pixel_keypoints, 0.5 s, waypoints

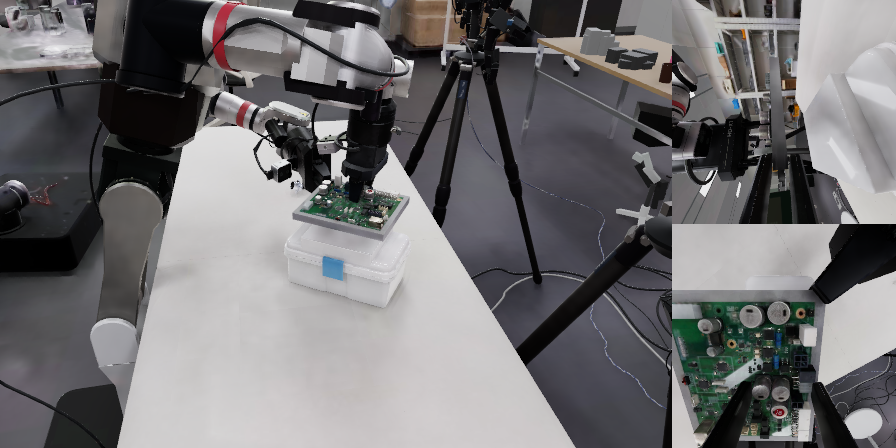R 56 -73 1113, -9 82 56, 42 -48 77, 61. L -21 -95 1195, 35 57 -75, -1 80 60, 16. Camera 749, 0 -86 -51

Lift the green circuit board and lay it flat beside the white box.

R527395423513489433525468422 L464423438482473431482456434
